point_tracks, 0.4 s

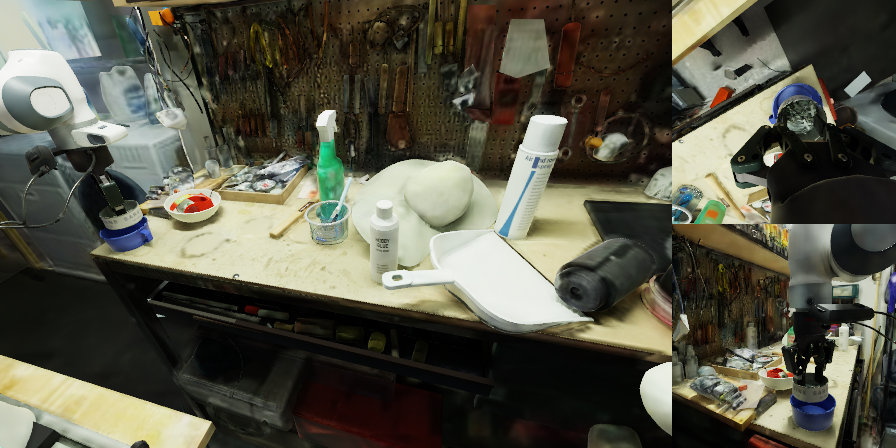R -526 -32 742, 6 84 55, -69 -36 63, 51. Camera 434, -7 -83 -55
0: (94.7, 164.3, 0.677)
1: (122.9, 216.0, 0.720)
2: (115.6, 206.2, 0.765)

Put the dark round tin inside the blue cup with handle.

0: (91.9, 165.9, 0.673)
1: (122.6, 220.4, 0.704)
2: (112.5, 205.3, 0.773)
